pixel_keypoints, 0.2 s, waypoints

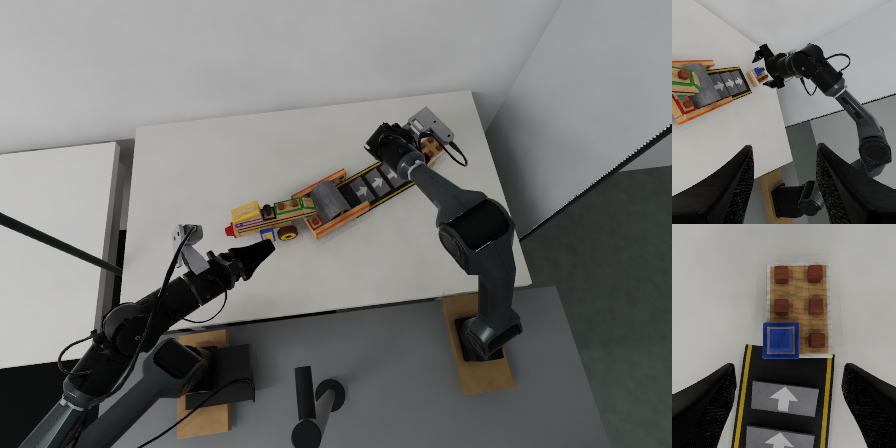R 183 -179 947, 34 5 94, 61 75 -26, 81. L -128 45 632, 73 -46 51, 49 -18 -86, 49. Camera 908, -2 -37 -93

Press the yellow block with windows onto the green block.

R566377502563372502592415496 L361597500431536504419543497
